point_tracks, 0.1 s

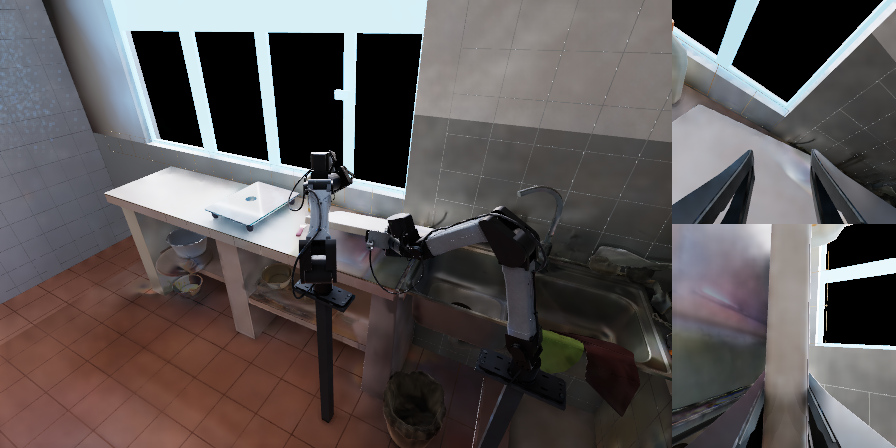R 183 44 1178, -16 -15 98, 8 -99 -14, 28. L 35 -162 1186, 49 -24 84, 76 -36 -55, 47. Camera 817, -1 -85 -52
0: (399.7, 243.5, 1.060)
1: (387.2, 243.1, 1.181)
2: (388.6, 229.8, 1.174)
10: (328.5, 182.9, 1.085)
11: (353.2, 174.2, 1.168)
12: (338.6, 182.5, 1.204)

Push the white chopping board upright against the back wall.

0: (408.7, 229.4, 1.074)
1: (401.1, 229.2, 1.194)
2: (402.2, 223.7, 1.193)
10: (328.7, 182.9, 1.080)
11: (352.8, 171.3, 1.158)
12: (341.6, 180.5, 1.194)
